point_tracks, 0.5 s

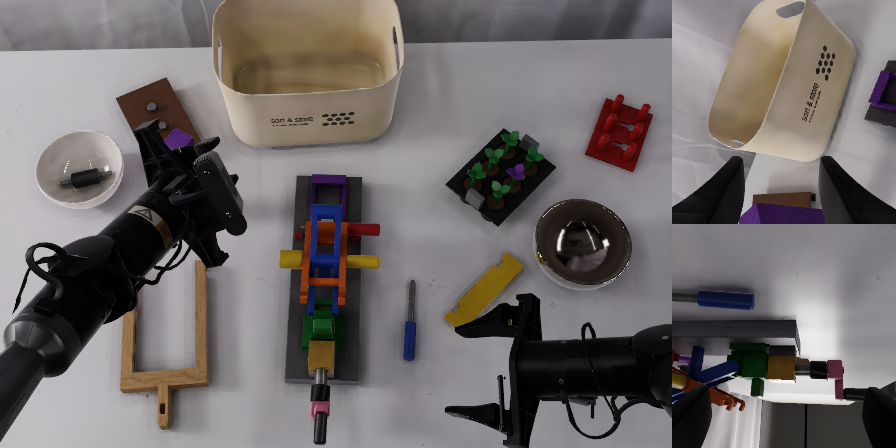R 144 163 889, -76 14 63, -18 89 -41, 84. L -130 -65 871, 36 -52 77, 37 84 39, 40. Camera 968, 0 -45 -89
0: (568.1, 368.3, 0.813)
1: (470.7, 326.3, 0.910)
2: (460.2, 417.5, 0.867)
10: (157.3, 221.5, 0.778)
11: (228.4, 188.3, 0.882)
12: (204.5, 140.2, 0.859)

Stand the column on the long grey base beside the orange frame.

0: (568.1, 368.1, 0.813)
1: (470.7, 326.1, 0.910)
2: (460.3, 417.7, 0.867)
10: (116.7, 215.6, 0.797)
11: (204.0, 180.8, 0.890)
12: (166.2, 141.1, 0.883)
